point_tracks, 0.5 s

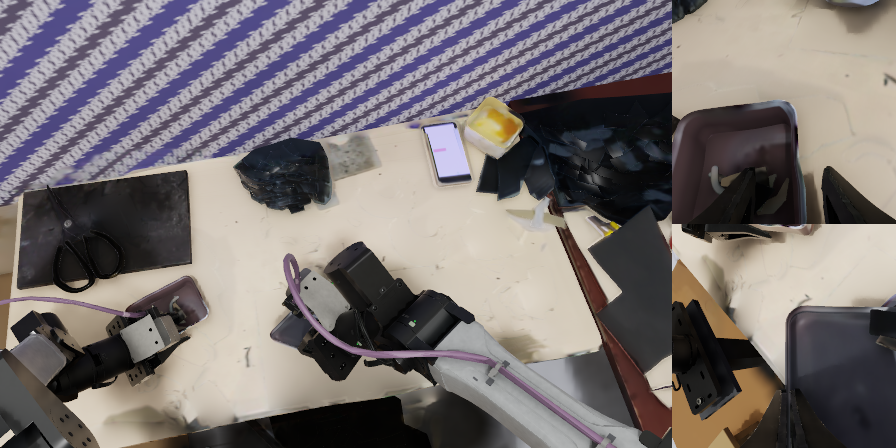R -40 171 719, -64 34 69, 51 -49 71, 2. L -259 171 838, 64 -21 74, 48 86 -17, 35. Camera 875, 0 -40 -92
0: (366.0, 329.7, 0.636)
1: (303.0, 352.4, 0.711)
2: (311.6, 342.0, 0.727)
10: (104.0, 359.9, 0.749)
11: (183.5, 345.0, 0.833)
12: (168.7, 314.4, 0.842)

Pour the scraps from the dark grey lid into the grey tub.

0: (345.8, 305.8, 0.645)
1: (288.0, 329.6, 0.723)
2: (299.3, 326.8, 0.737)
10: (107.5, 363.2, 0.752)
11: (186.8, 348.0, 0.834)
12: (172.1, 318.2, 0.845)
